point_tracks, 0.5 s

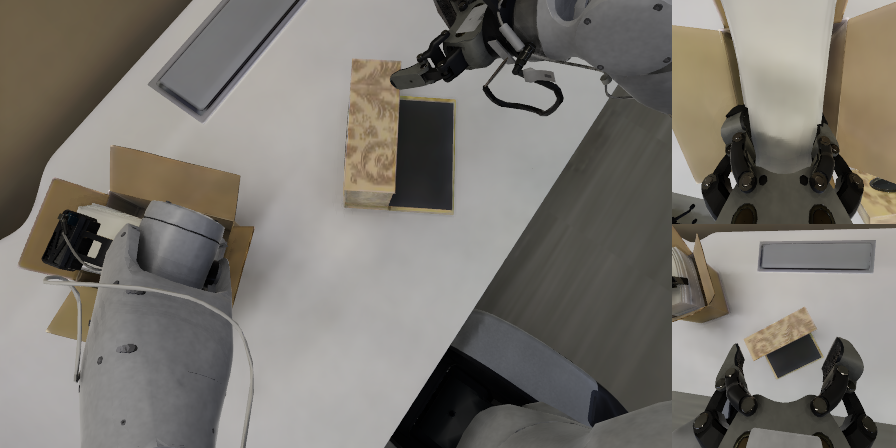R 97 -219 529, -63 -16 76, 51 -83 24, 113. L -271 45 638, -45 4 89, 29 -94 19, 73. Camera 771, 1 -20 -98
0: (504.8, 27.9, 0.437)
1: (389.1, 86.7, 0.513)
2: (439.1, 8.7, 0.545)
10: (161.2, 256.0, 0.531)
11: (165.7, 225.0, 0.647)
12: (142.3, 284.0, 0.629)

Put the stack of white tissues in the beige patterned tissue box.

0: (492.1, 18.1, 0.426)
1: (386.9, 88.7, 0.517)
2: (444.8, 17.1, 0.548)
10: (146.6, 251.6, 0.470)
11: (149.8, 231.5, 0.583)
12: (134.3, 267.3, 0.573)
